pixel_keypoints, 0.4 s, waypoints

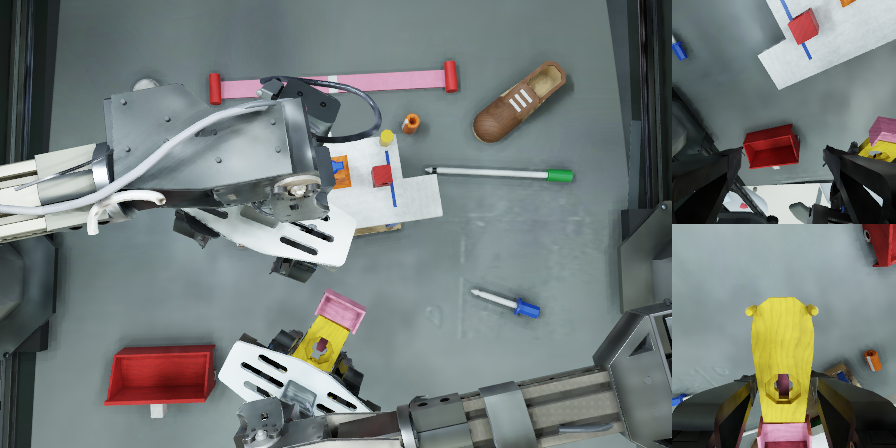R -20 141 586, 10 -13 99, -87 -50 3, 42. L -89 27 502, -28 28 92, 91 38 16, 63. Camera 714, -1 -7 -100

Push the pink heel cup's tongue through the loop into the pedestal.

R464761491489693495473679492 L542563521555644502478579538
